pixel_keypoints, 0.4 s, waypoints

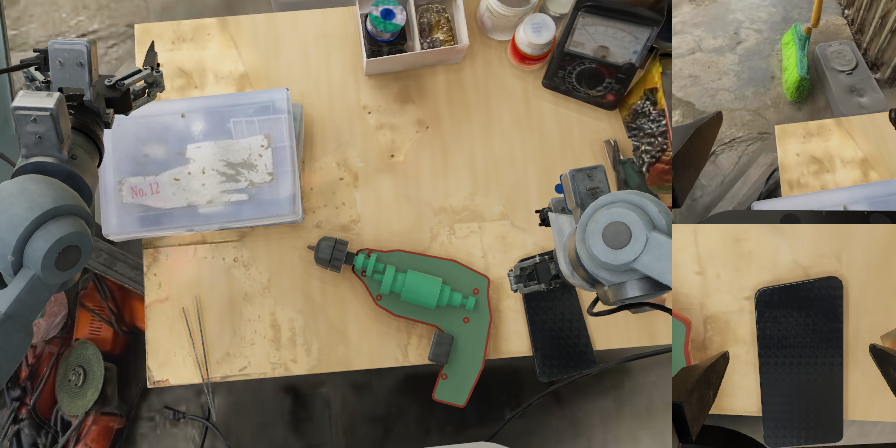R 279 71 1130, 0 20 98, 98 -18 3, 92. L -255 -205 977, 3 -72 70, 100 3 -1, 101. Camera 1168, 0 -19 -98

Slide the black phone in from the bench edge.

R734566533672595530750574529
